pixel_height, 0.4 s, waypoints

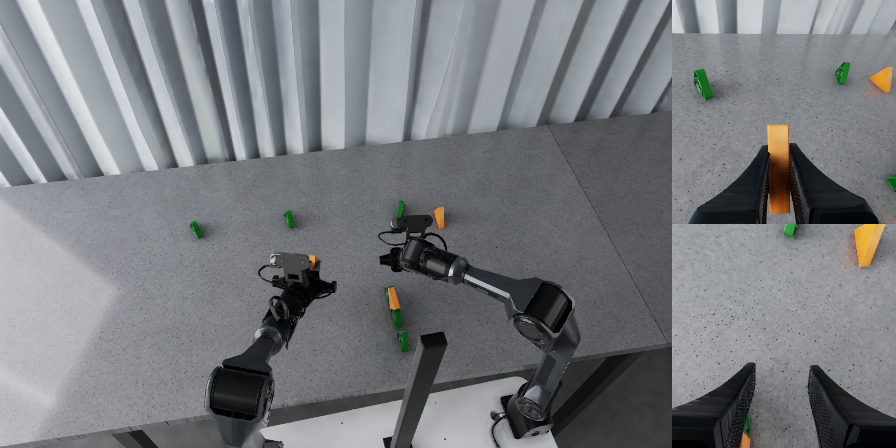R 169 1108 725, 2 85 52, 100 -4 3, 39. L -55 1101 699, 24 41 88, 97 -15 -20, 13. Camera 1206, 0 80 60, 100 0 0

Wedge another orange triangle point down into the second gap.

R406236112503503505501 L329275105478499495487
